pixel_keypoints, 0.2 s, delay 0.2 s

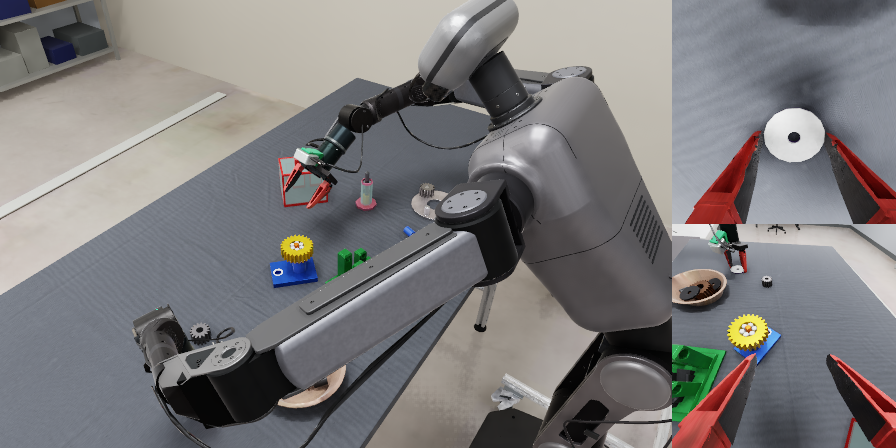R -86 -71 1290, -60 80 -6, -72 -50 48, 77. L -253 337 1008, 14 73 67, 42 57 -71, 62. Camera 906, 0 -78 -63

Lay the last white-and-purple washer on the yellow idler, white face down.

R494398500479472499450441501 L344710491367777506362751477
